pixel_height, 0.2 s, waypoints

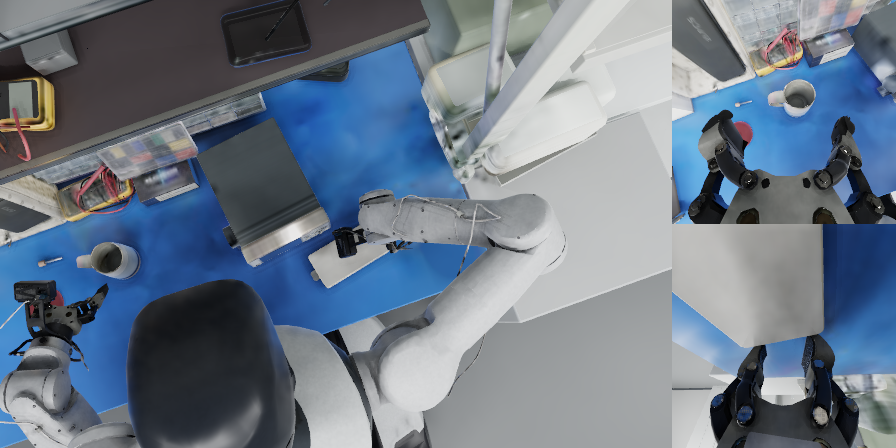R 116 1374 214, 13 99 4, -23 -1 97, 51. L -560 1203 69, -4 59 81, 100 1 5, 120. Camera 1394, -1 99 16, 100 1 0

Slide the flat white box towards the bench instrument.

R378239019499502500499
